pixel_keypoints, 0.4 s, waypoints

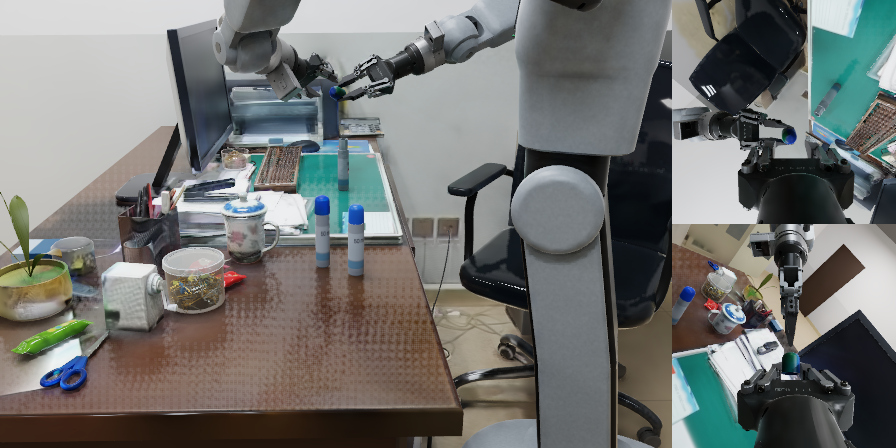R 6 -279 1415, -89 43 -15, -45 -84 29, 27. L -19 -281 1370, 44 7 89, -78 53 34, 46. Camera 488, -1 -94 -34

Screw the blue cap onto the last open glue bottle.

R552273500505311503501300497 L474283530489321528514291527
